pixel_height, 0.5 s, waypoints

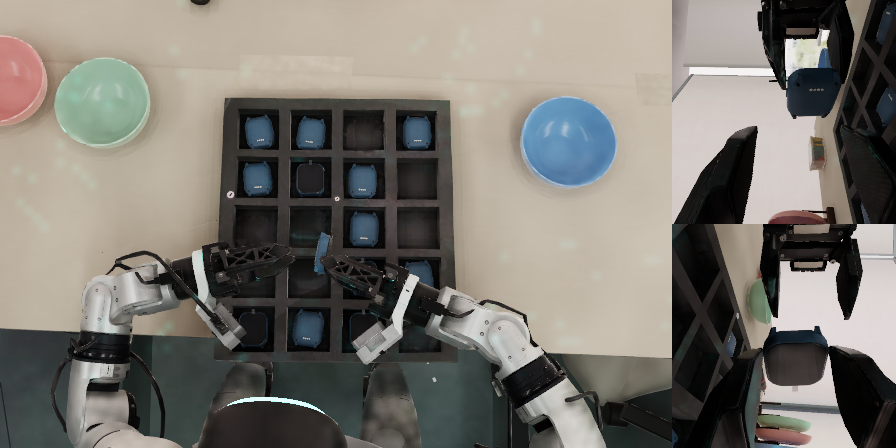R -4 859 143, -91 9 39, -9 -100 3, 38. L -61 849 154, 97 0 23, 1 100 -1, 50. Camera 987, 0 97 22, 100 0 0

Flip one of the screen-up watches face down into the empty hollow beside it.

R326272135503501509488 L284256138500500500499
